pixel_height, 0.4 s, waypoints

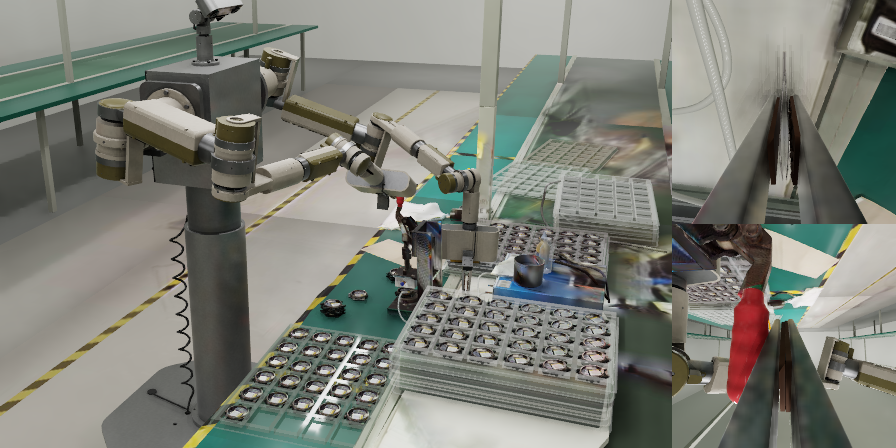R 147 594 1850, 32 48 82, -93 0 36, 0. L 344 865 1880, 0 100 0, -99 0 16, 6. Camera 896, 0 34 94, 100 0 0

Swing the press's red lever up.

R416192310499499500501 L466287031500500500494
